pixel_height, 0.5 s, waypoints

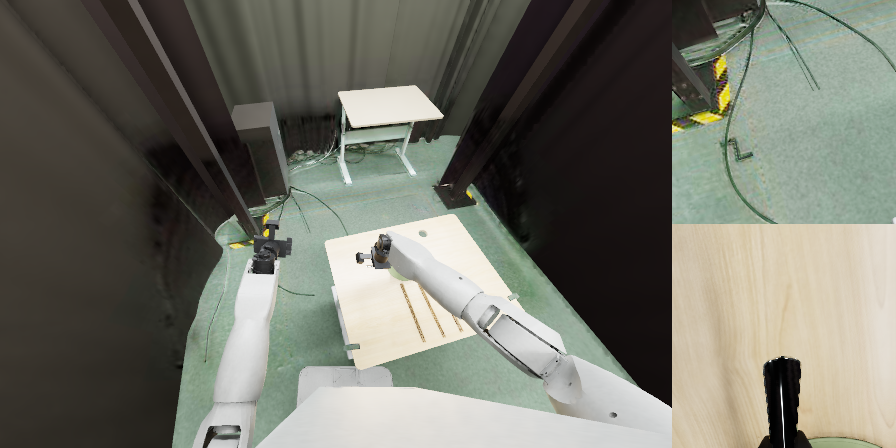R 186 890 393, -6 100 0, -7 0 100, 8. L -234 725 432, -9 61 79, 99 15 0, 90. Base. Camera 999, 0 82 57, 100 -1 0

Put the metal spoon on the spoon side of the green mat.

R362270086500519493492 L276239274500500500499
